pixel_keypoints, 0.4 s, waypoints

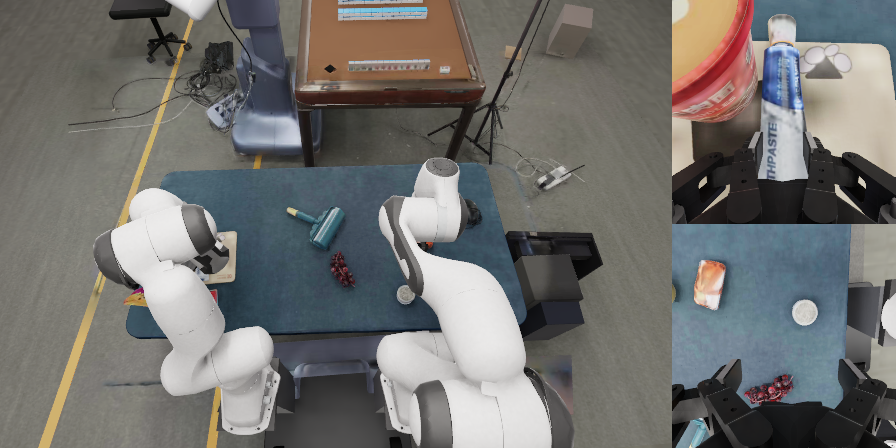R 227 55 1042, 0 54 84, -2 84 -54, 85. L -500 130 1330, -3 7 100, 99 -11 3, 35. Camera 1238, -2 -50 -86

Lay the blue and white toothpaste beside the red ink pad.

L353550482368548483363549484
